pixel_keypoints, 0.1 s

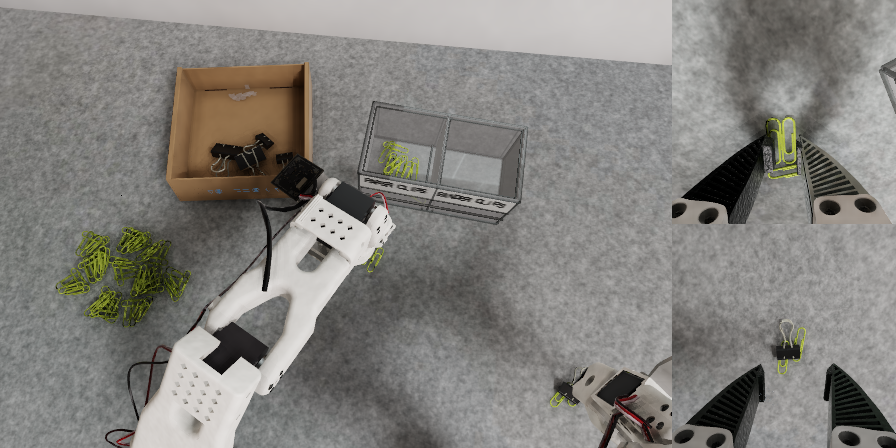R 229 150 389, 20 13 97, 76 60 -24, 36. L 29 22 501, 7 27 96, 65 -74 16, 14. Camera 497, -3 -31 -95

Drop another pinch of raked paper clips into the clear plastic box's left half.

R842836500738727502801801499 L526473484535512486518541487
